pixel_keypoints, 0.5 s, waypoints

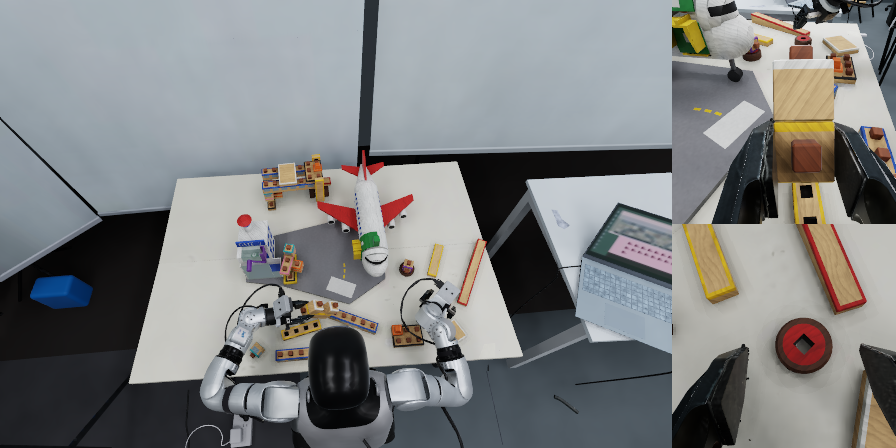R 338 242 1118, 48 -9 87, 73 58 -35, 71. L -78 254 1039, 94 -8 33, 25 83 -50, 31. Camera 1153, -2 -52 -85

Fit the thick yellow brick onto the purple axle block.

R596631504594600505619631500 L434638500476637503472619497
